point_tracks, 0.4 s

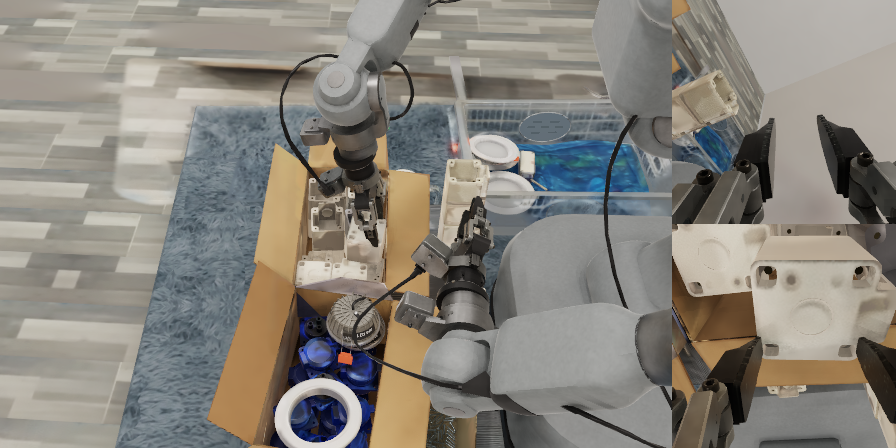R 74 11 1324, 24 68 69, 17 -73 66, 60. L 205 -22 1118, 20 -68 70, 32 -63 -71, 27. Camera 1160, -1 -68 -74
0: (363.3, 181.3, 1.241)
1: (374.7, 247.2, 1.297)
2: (380.7, 214.1, 1.350)
10: (466.6, 267.1, 1.034)
11: (480.4, 198.7, 1.101)
12: (466.3, 219.0, 1.134)

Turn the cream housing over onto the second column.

0: (364.9, 163.2, 1.231)
1: (376.6, 231.8, 1.278)
2: (379.7, 208.3, 1.328)
10: (465.7, 268.6, 1.034)
11: (479.5, 200.6, 1.102)
12: (465.8, 220.4, 1.135)
